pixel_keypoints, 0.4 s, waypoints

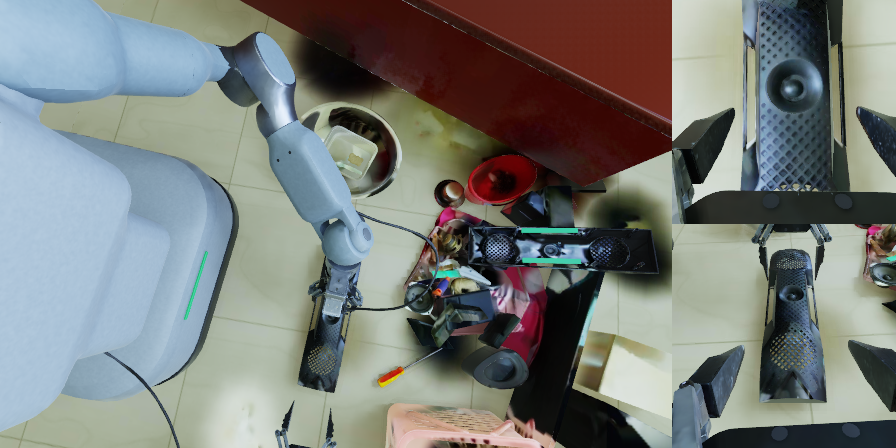R -54 409 745, 15 -66 74, 98 17 -6, 83. L -8 223 890, -10 64 76, -98 -21 5, 92. Camera 1002, 0 -19 -98

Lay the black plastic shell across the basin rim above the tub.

R464863500456766500498779500 L502597518479624515515636516
